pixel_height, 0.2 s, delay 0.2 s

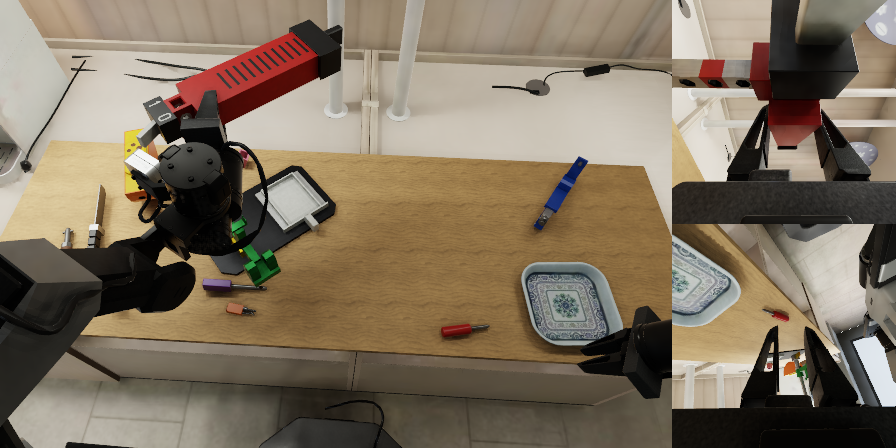R 343 610 167, -47 88 9, -55 -21 -80, 21. L -156 412 432, -10 -1 99, 0 -100 -1, 38. Camera 774, 0 85 53, 100 0 0

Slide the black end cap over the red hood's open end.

R589358164500500500501 L218117349500501500489
